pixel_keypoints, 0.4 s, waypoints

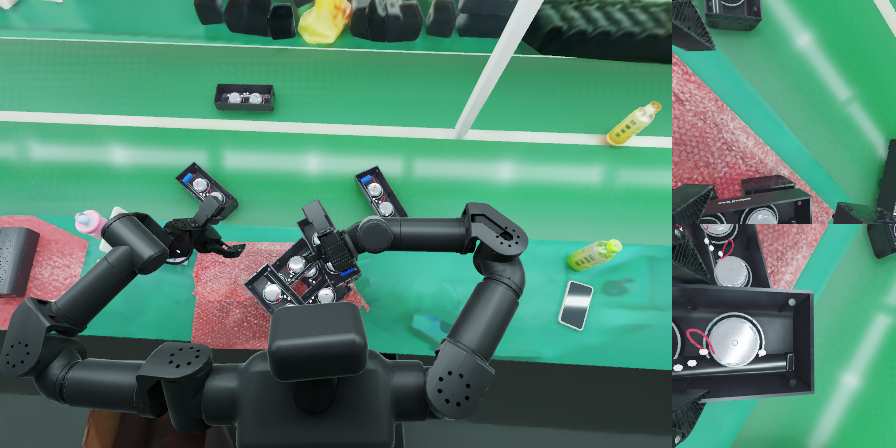R -27 64 1084, -15 4 99, 88 -45 16, 92. L -295 28 1105, 39 -3 92, 69 67 -27, 108. Camera 1244, -2 -34 -94

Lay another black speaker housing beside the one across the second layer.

R485555483468567484487542483 L370503541410504549373485535
